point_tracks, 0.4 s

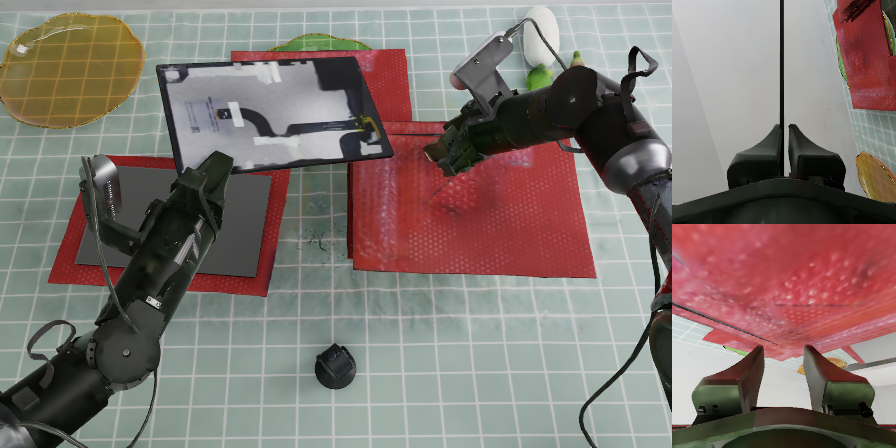R 136 -106 768, -49 4 87, -65 65 -39, 37. L -122 -60 629, 30 -78 54, -24 49 84, 5. Camera 813, -2 -45 -89
0: (512.9, 123.2, 0.663)
1: (455.7, 127.4, 0.779)
2: (429.5, 154.1, 0.757)
10: (166.1, 260.0, 0.564)
11: (217.9, 173.0, 0.640)
12: (219.7, 159.0, 0.618)

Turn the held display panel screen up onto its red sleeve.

0: (551.7, 181.6, 0.596)
1: (504.2, 118.8, 0.688)
2: (471.9, 151.5, 0.697)
10: (181.1, 245.8, 0.560)
11: (231.0, 158.3, 0.634)
12: (232.9, 146.9, 0.617)
